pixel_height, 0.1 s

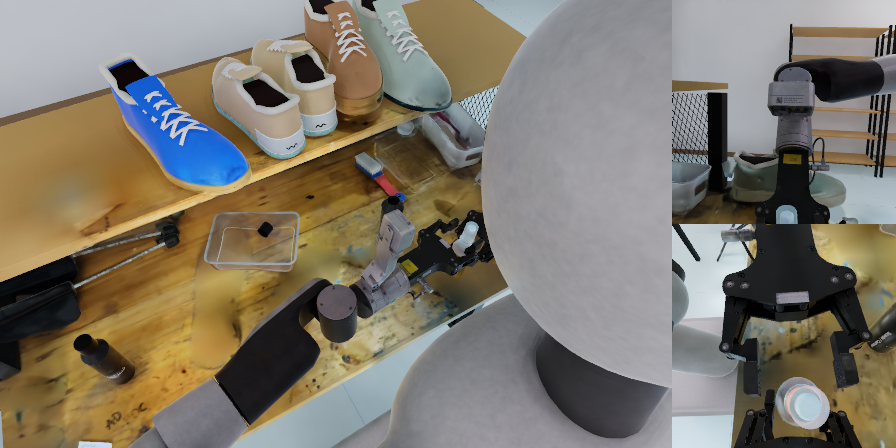R 239 654 419, -60 73 -34, -46 4 89, 37. L 214 592 408, 83 -2 55, 55 -6 -83, 48. Camera 724, 0 81 59, 100 0 0

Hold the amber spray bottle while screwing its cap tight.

R469245089500500501463 L452238150500500500501
